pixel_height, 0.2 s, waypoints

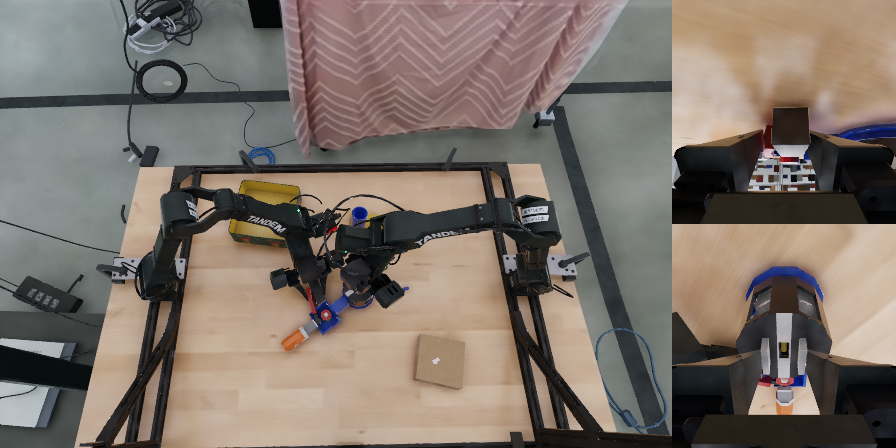R 58 933 288, -27 94 -20, 60 0 -80, 33. L -55 1004 284, 26 69 -68, 94 -1 35, 40. Camera 1019, 0 90 43, 100 0 0

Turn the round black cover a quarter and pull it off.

R361279126500501501467 L314293014500499502460
